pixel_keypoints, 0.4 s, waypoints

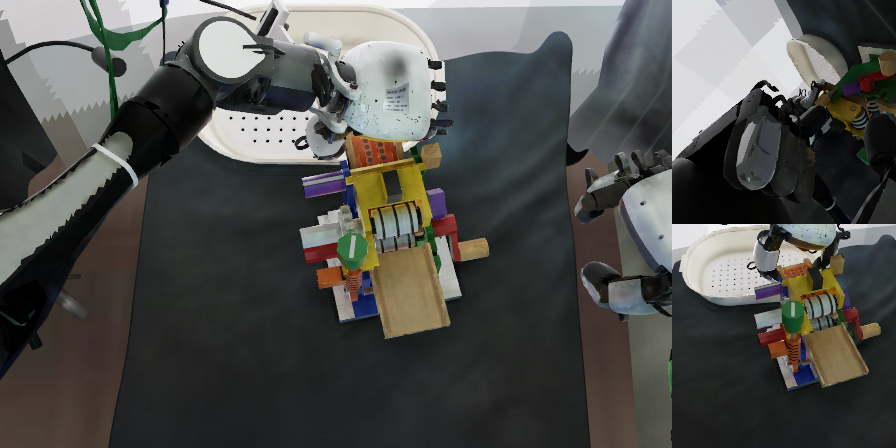R 233 16 692, -52 10 85, 15 99 -3, 34, tips 14 104 81, 16 44 86, 20 76 14, 36 76 4, 53 77 -6. L 38 -95 833, 11 67 73, 98 -21 4, 59, tips 42 -112 63, 39 -29 68, 22 -65 6, 36 -66 -10, 51 -64 -22. Camera 843, -2 -37 -93

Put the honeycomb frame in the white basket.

R870507500750477500760576500t500499500i500501500l500500500 L523220501548353500517363502
